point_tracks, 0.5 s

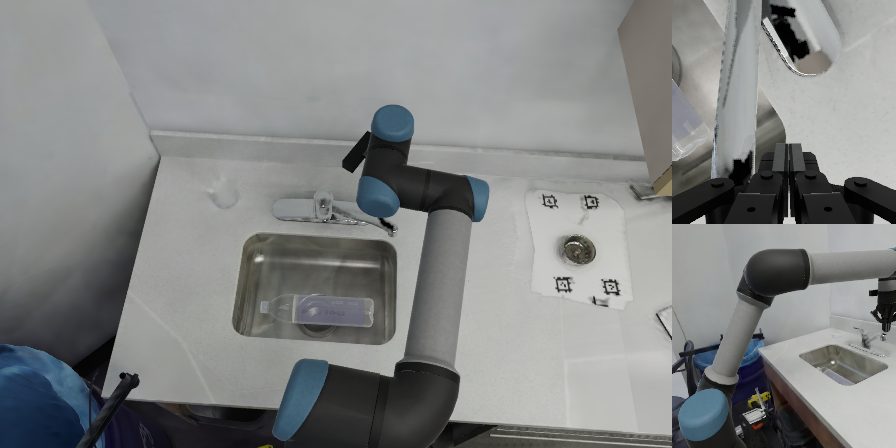R 102 -48 1249, 0 46 89, 57 -73 37, 1. Camera 1252, 0 -45 -89
0: (385.9, 173.5, 1.142)
1: (379.1, 205.7, 1.245)
2: (384.3, 199.0, 1.253)

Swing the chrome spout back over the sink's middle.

0: (383.8, 182.8, 1.161)
1: (377.3, 213.6, 1.264)
2: (382.1, 207.2, 1.271)
